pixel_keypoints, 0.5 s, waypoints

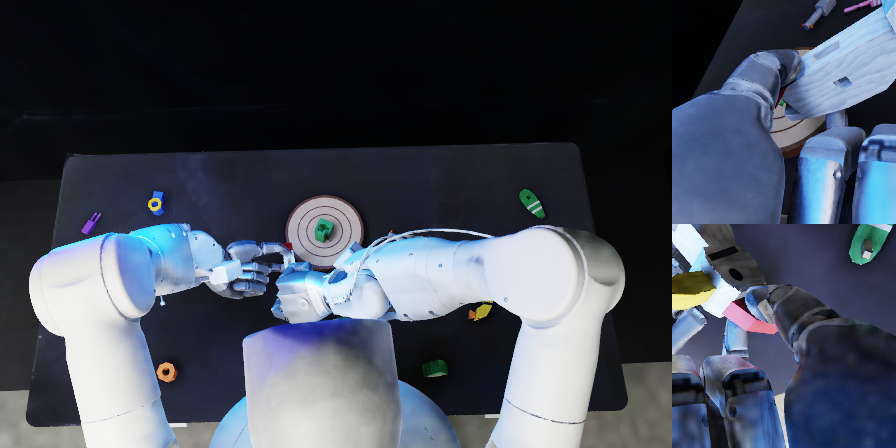R -75 133 1108, -21 -7 97, 98 -5 21, 8, tips -41 -86 196, -41 -102 197, -26 -75 100, -5 -78 94, 13 -85 83. L -96 70 1175, 98 -11 15, -3 68 73, 33, tips -44 76 196, -46 121 198, -25 76 99, -4 79 94, 15 84 84. Camera 1231, -1 -36 -93

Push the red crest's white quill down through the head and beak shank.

R471629498455609499466607497t500500500 L391564499453559487453550508t500499500i501499500
